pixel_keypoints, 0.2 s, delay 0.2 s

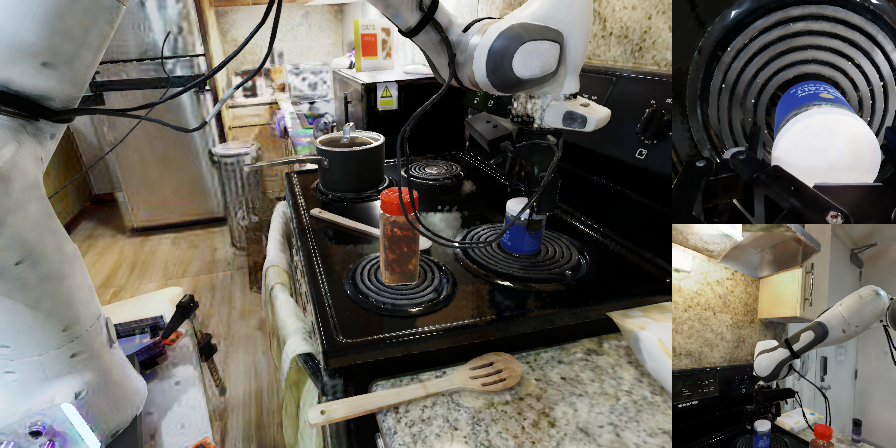R 325 -8 705, 5 89 45, 3 -45 89, 88. Camera 394, -6 -89 -45

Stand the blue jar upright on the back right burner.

R706319442708449438681414453
